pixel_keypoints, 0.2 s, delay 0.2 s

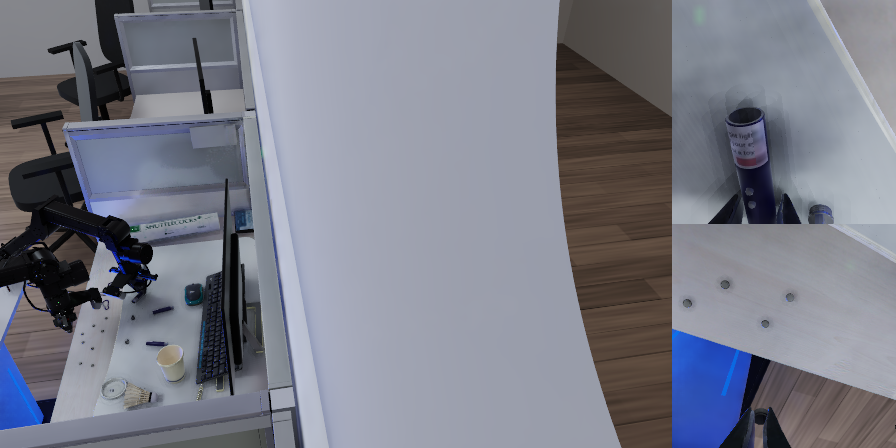R -745 292 1531, -1 80 60, 52 52 -68, 7. L -625 214 1768, 12 78 61, -93 -13 34, 19. Camera 1305, 0 -80 -60

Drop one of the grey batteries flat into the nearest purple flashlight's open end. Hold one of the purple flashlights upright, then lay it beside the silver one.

R222610500234653498236660502 L294558500304598498310599502
